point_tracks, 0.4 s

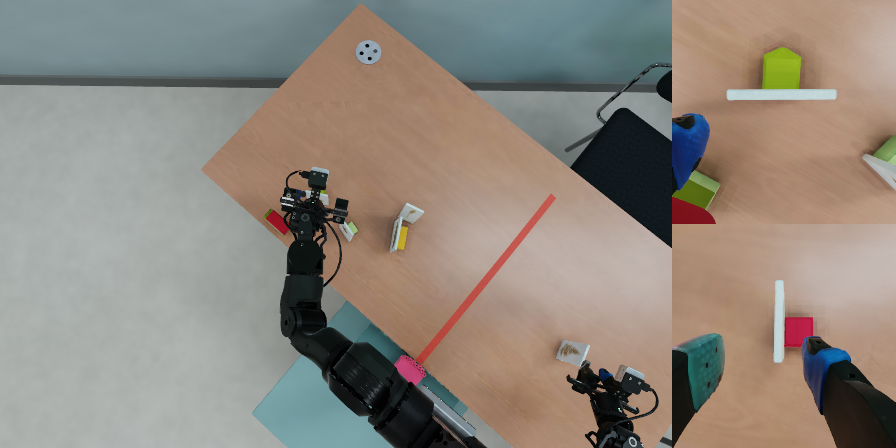R 601 337 1063, 23 -47 85, 90 43 -1, 36. L -45 -66 1178, 10 -32 94, 98 21 -4, 89. Camera 1277, 0 -17 -99
0: (608.2, 411.2, 0.961)
1: (583.3, 363.7, 1.063)
2: (604.9, 374.1, 1.063)
10: (311.4, 212.2, 1.066)
11: (339.2, 202.9, 1.177)
12: (298.0, 194.0, 1.180)

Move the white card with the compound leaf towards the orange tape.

0: (608.1, 411.2, 0.961)
1: (583.2, 363.6, 1.063)
2: (605.0, 374.1, 1.063)
10: (307.7, 210.2, 1.064)
11: (336.2, 200.5, 1.175)
12: (294.7, 191.6, 1.179)
